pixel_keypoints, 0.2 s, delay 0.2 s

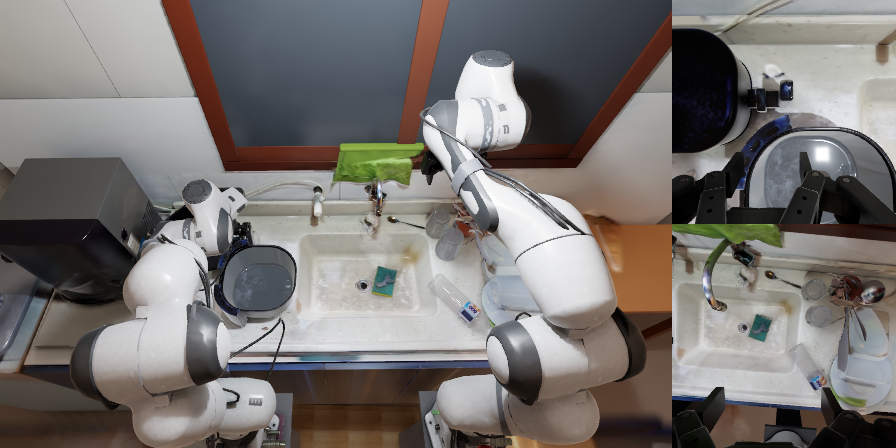R 281 -110 980, 2 52 85, 100 -9 4, 88. L -324 38 1222, 0 32 95, 100 -1 0, 56. Camera 1277, 0 -54 -84

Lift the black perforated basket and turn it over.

R621382493588434493630430493 L395484555418506548393506548
